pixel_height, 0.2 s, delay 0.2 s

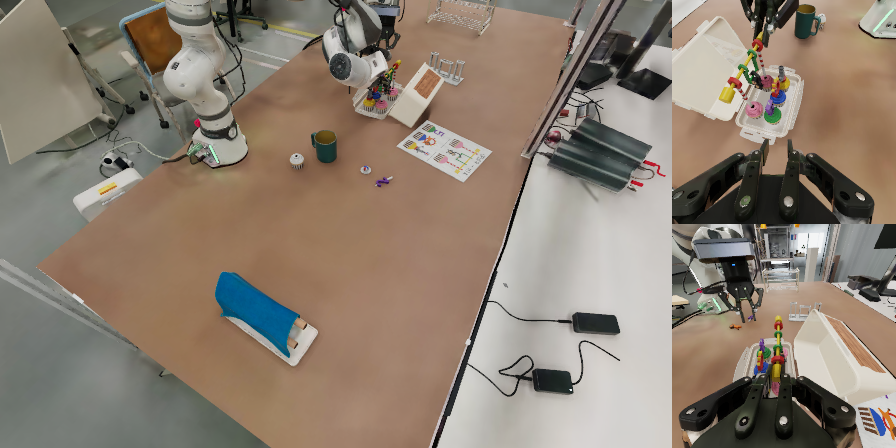R 151 710 1179, 44 56 70, 84 0 -54, 17. L 170 734 1413, -14 86 -50, -97 0 26, 33. Camera 858, -2 81 59, 100 3 0

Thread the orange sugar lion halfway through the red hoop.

R381085134500500500484 L381056123500500500499
